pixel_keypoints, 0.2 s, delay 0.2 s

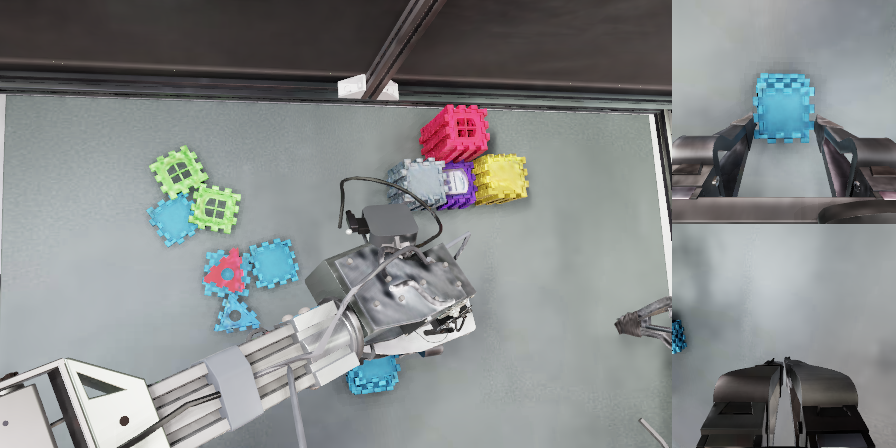R 317 110 676, -60 8 80, 80 4 60, 0. L 43 129 667, -18 41 89, -97 8 -23, 49. Camera 713, 20 -17 -96

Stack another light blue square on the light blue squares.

L570646515513696515568685511
